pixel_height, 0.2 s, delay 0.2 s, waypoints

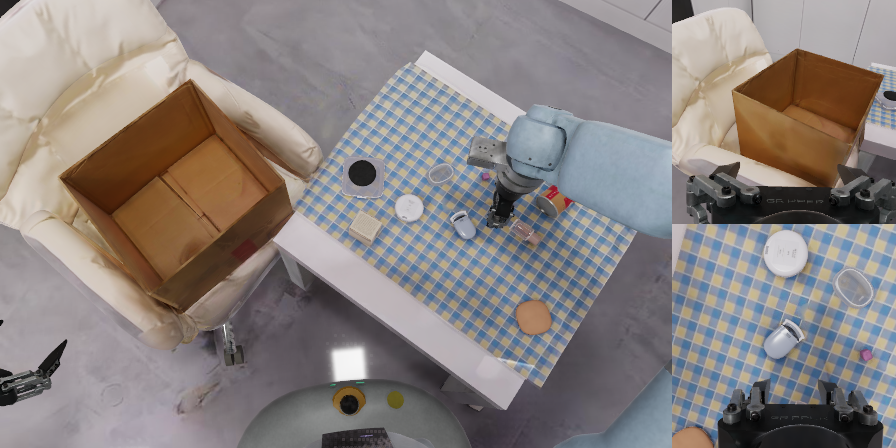R 300 993 316, 4 100 -4, 29 2 96, 53. L -446 819 79, 24 59 77, 96 -2 -28, 104. Camera 1075, 0 96 28, 100 0 0

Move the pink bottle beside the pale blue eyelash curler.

R513216082501522496498
